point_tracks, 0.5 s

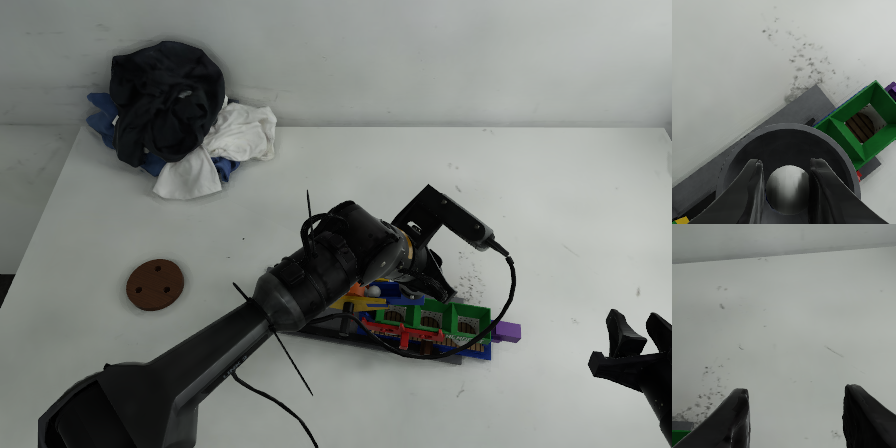R 349 116 544, 11 -50 86, 99 9 -8, 36. L 116 52 635, 43 15 89, 68 60 -43, 18. Camera 774, 0 -57 -82
0: (692.6, 410.6, 0.441)
1: (611.3, 321.3, 0.546)
2: (662.1, 326.3, 0.542)
10: (393.4, 254.1, 0.528)
11: (432.6, 271.8, 0.627)
12: (411.2, 253.8, 0.643)

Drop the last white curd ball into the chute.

0: (692.6, 410.6, 0.441)
1: (611.1, 321.2, 0.546)
2: (662.7, 326.4, 0.542)
10: (393.5, 254.0, 0.526)
11: (430.1, 269.1, 0.627)
12: (414.5, 255.9, 0.639)
